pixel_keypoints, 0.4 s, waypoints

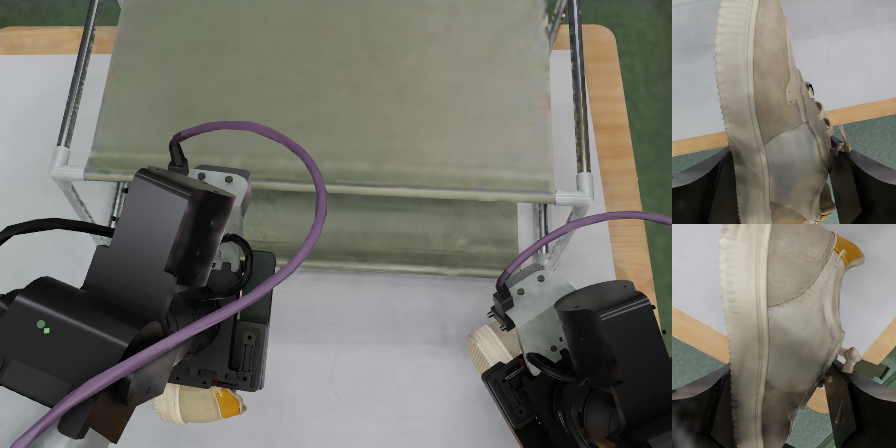R 195 168 780, -21 -2 98, 84 -51 17, 59. L -100 99 696, 15 -2 99, 98 13 -15, 62. Camera 864, -2 -43 -90

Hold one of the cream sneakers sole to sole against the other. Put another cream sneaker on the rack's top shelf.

R765801493674776495697722485 L326689409429662418379666419
